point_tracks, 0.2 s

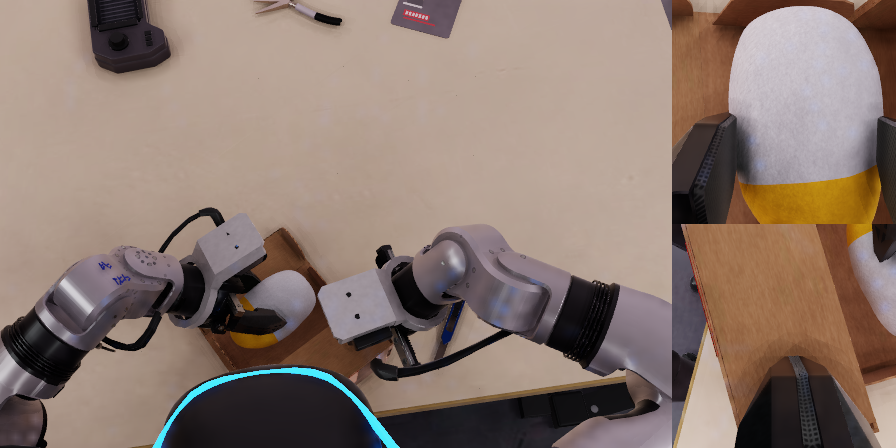R 19 113 698, -53 50 69, -37 -86 35, 0. L -74 86 751, 65 21 73, 48 64 -61, 52. Camera 791, -1 -40 -92
0: (429.6, 283.7, 0.616)
1: (359.1, 346.5, 0.694)
2: (351.6, 328.1, 0.701)
10: (175.0, 288.2, 0.663)
11: (281.2, 327.9, 0.729)
12: (253.4, 280.9, 0.772)

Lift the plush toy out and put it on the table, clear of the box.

0: (428.6, 288.7, 0.621)
1: (360.7, 353.6, 0.698)
2: (353.0, 335.5, 0.706)
10: (160.9, 270.7, 0.628)
11: (266.6, 300.5, 0.704)
12: (254.1, 279.7, 0.724)
